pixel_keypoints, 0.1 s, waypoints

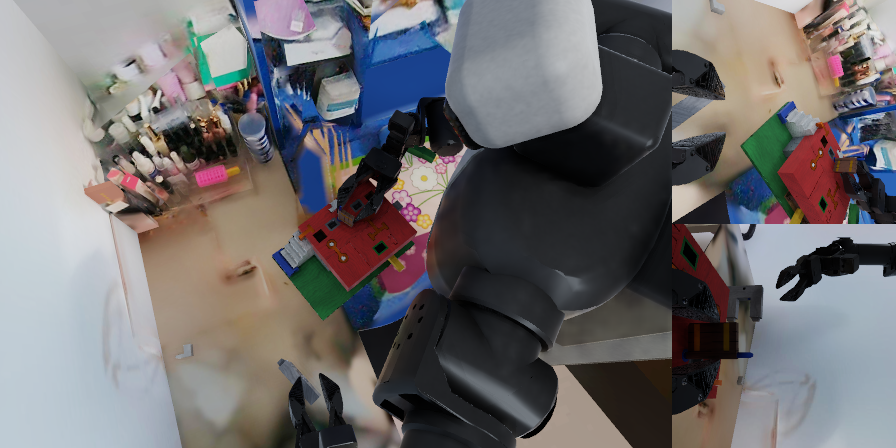R 26 -21 935, -56 78 -28, -83 -53 19, 37. L -46 288 787, -22 -53 81, 97 -7 22, 33. Camera 1000, 0 -34 -94

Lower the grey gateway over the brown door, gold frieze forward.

R540424500516489504508482496 L510851492500755496471775494
